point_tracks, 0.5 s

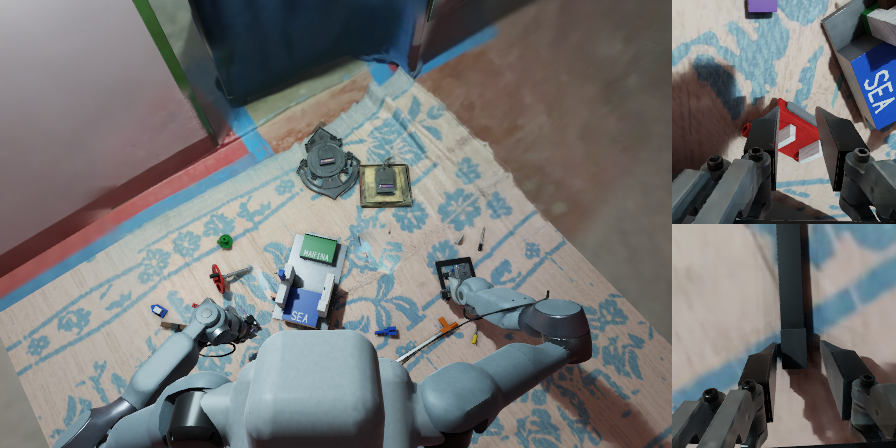R 395 249 1551, -4 17 99, 99 -14 6, 30. L -249 343 1374, 25 31 92, 67 -74 6, 24. Camera 1555, 0 -35 -94
0: (456.9, 293.3, 1.432)
1: (439.5, 294.7, 1.549)
2: (453.2, 292.5, 1.552)
10: (240.3, 328.5, 1.265)
11: (262.3, 326.8, 1.376)
12: (252.8, 337.2, 1.373)

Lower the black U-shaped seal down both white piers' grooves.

0: (457.4, 292.8, 1.429)
1: (444.2, 293.2, 1.547)
2: (449.6, 292.4, 1.548)
10: (240.3, 328.5, 1.265)
11: (262.4, 326.7, 1.376)
12: (252.7, 337.3, 1.373)
